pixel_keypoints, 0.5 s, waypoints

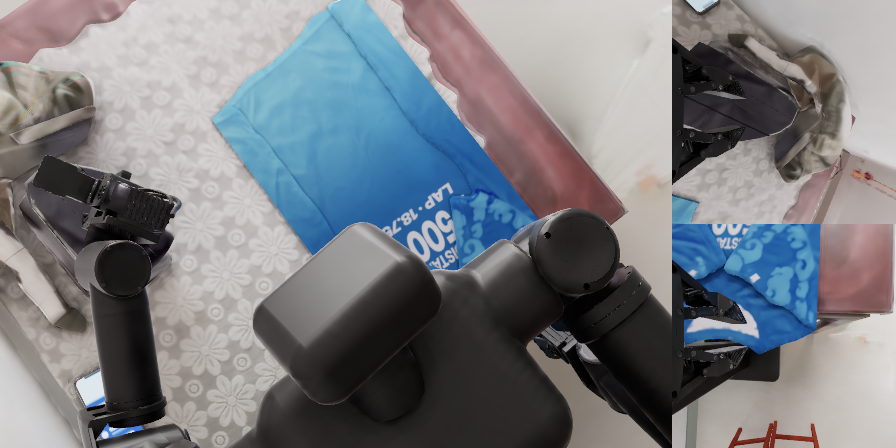R 349 176 1439, 1 12 99, 64 76 -10, 36. L -389 -33 1363, -46 -4 89, 36 -92 15, 44. Camera 1505, 0 -16 -99

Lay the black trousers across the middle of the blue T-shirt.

R725675499696655499718699497 L261465499255439500240497499
